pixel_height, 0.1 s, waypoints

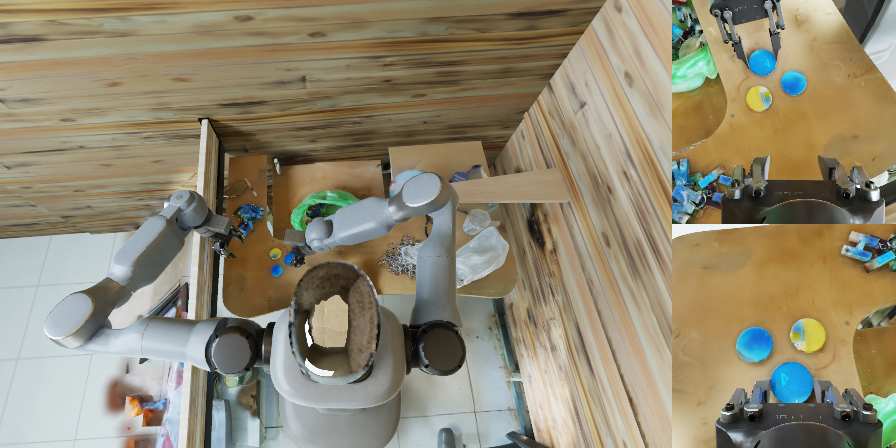R -186 1241 387, -43 90 3, 6 0 100, 46. L -351 1135 387, 20 98 -7, -31 0 -95, 54. Camera 1258, -1 92 39, 100 2 0

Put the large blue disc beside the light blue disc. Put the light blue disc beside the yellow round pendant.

R291259014500500500513 L238249125500499500501
